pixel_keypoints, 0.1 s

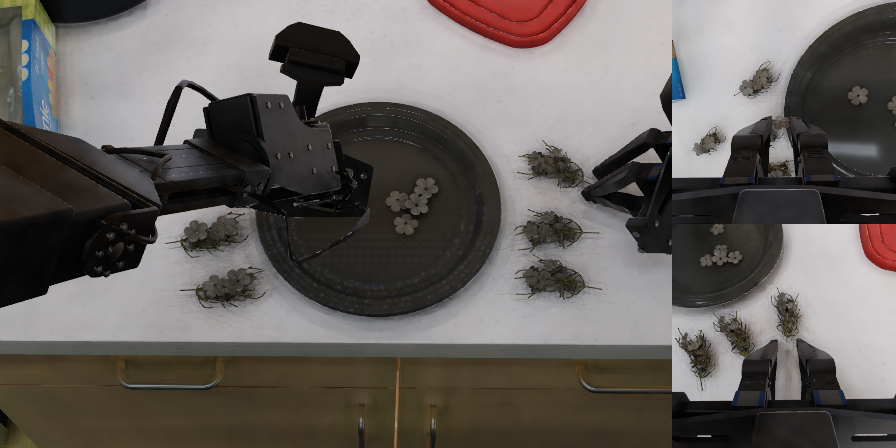R 241 -38 962, -61 1 79, 50 -76 40, 21. L -68 -31 935, -23 2 97, 96 19 22, 19. Camera 852, -4 -48 -88

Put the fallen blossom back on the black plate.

R868429500752460501768417499 L455461485462452486433438492
